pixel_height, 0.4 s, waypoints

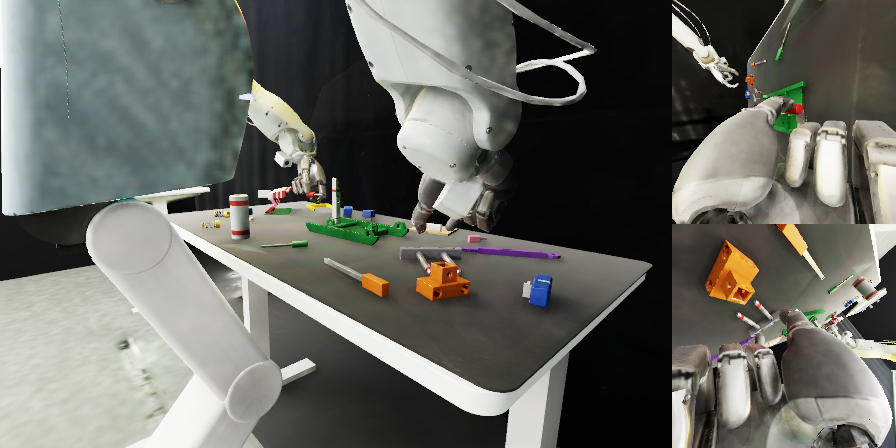R 153 105 515, -21 84 50, -93 -1 -37, 42, tips -40 -70 204, -36 -118 203, -18 -75 101, 2 -78 93, 20 -85 82. L -74 111 1008, -17 46 -87, 39 84 37, 11, tips -41 90 191, -42 110 193, -21 77 100, 0 79 94, 18 86 83. Camera 200, 0 19 98, 100 0 0

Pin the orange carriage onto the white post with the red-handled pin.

R443233090498501498502t500500500i500501500r500500500 L312194092498499502489i500500500
